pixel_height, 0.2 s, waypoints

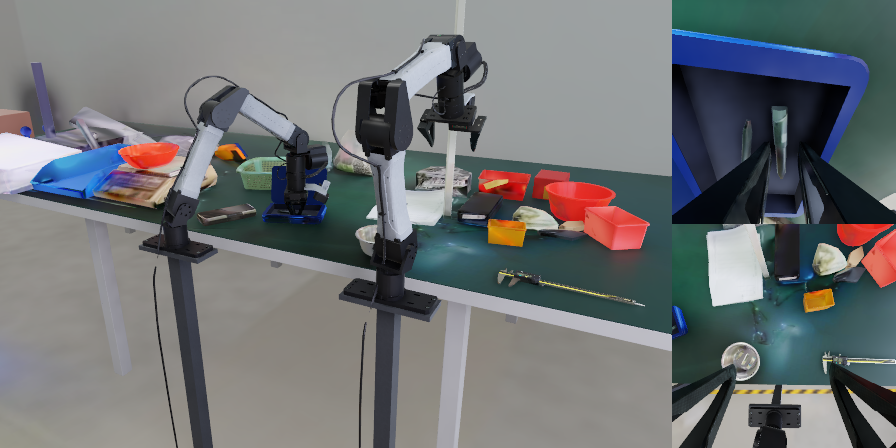R 277 260 1223, 18 89 41, 89 2 -45, 98. L -126 543 1503, -2 100 -1, -1 -1 -100, 31. Camera 559, 0 36 93, 100 1 0

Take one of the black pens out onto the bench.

R453143299500500500500 L296216016500499500499
